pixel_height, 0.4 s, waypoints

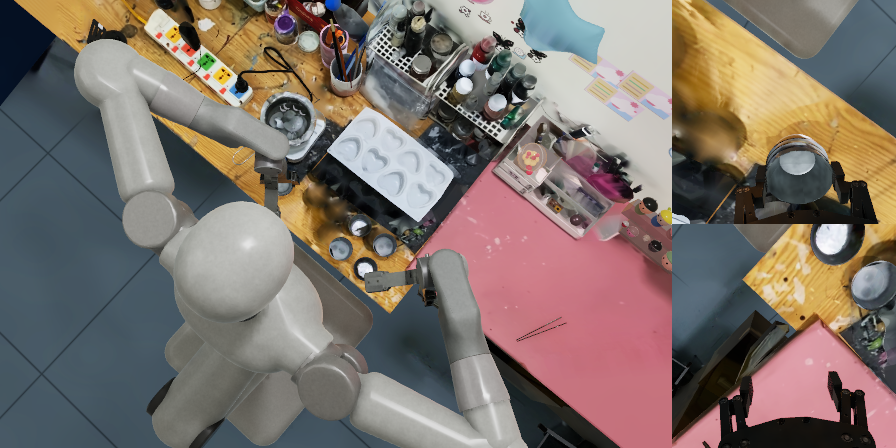R 198 1347 122, 0 100 0, -15 0 99, 70. L -143 1431 382, 0 100 0, -100 0 3, 59. Camera 1487, 0 98 19, 100 0 0

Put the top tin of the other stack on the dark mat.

R423282139500500500501 L279179089500499500493
